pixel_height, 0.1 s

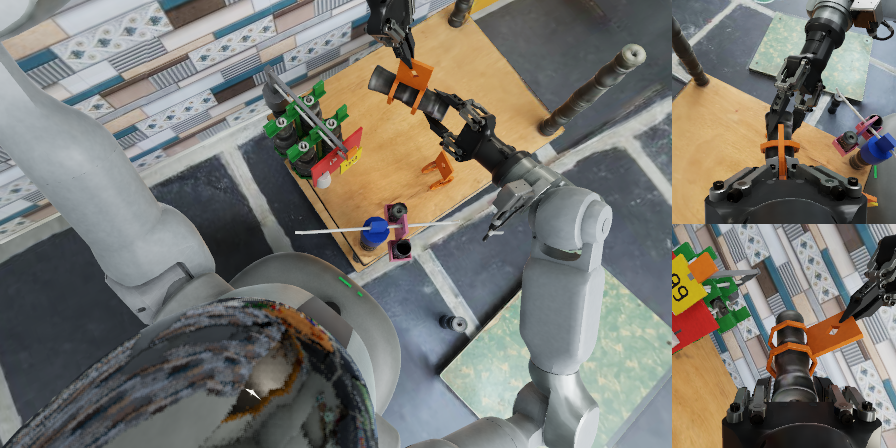R 177 608 355, -58 25 78, 23 -87 45, 47. L 121 529 384, 45 87 -22, -45 1 -89, 6. Camera 1257, 0 98 21, 100 0 0

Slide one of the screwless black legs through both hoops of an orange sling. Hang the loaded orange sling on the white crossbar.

R431104649499500499519 L410063729500500500494
